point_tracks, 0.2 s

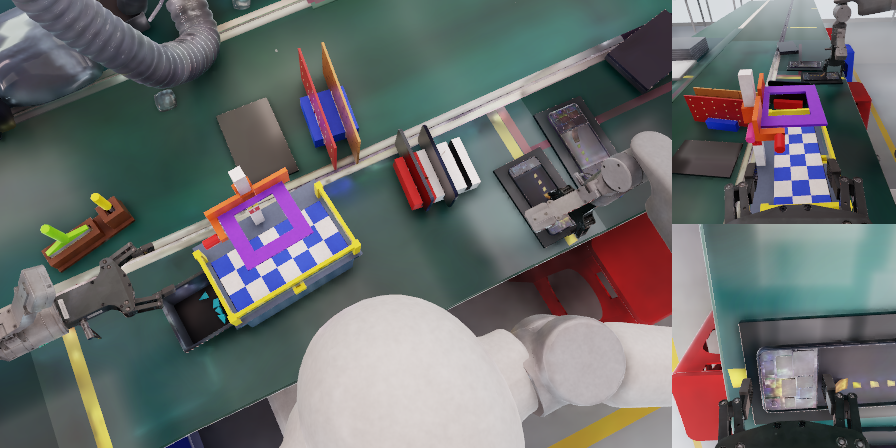R 467 -17 1058, -3 30 95, -46 -85 26, 66. L -270 70 765, 82 -41 39, 52 81 -26, 67. Camera 1037, 0 -29 -96
0: (593.0, 194.7, 0.943)
1: (575.5, 233.4, 1.047)
2: (551.5, 198.2, 1.069)
10: (71.6, 309.1, 0.717)
11: (167.3, 295.6, 0.754)
12: (142.0, 246.9, 0.776)

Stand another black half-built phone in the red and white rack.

0: (591.6, 195.2, 0.947)
1: (574.3, 233.7, 1.051)
2: (550.2, 198.3, 1.073)
10: (71.6, 309.1, 0.717)
11: (167.5, 295.8, 0.754)
12: (141.9, 246.6, 0.776)
